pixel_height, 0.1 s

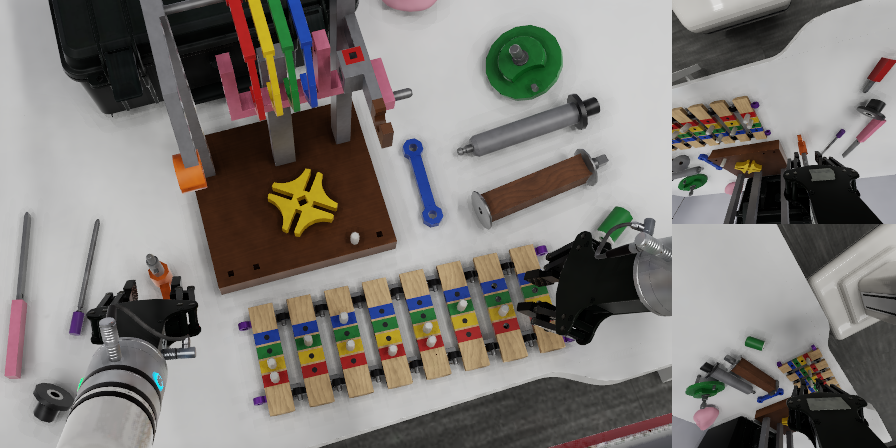R 176 759 208, -47 87 15, -29 1 -96, 24. L -160 769 210, -6 77 64, -100 0 -8, 35. Camera 822, 0 94 34, 100 0 0

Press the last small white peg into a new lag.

R521286065501499500501 L153295054500500500501
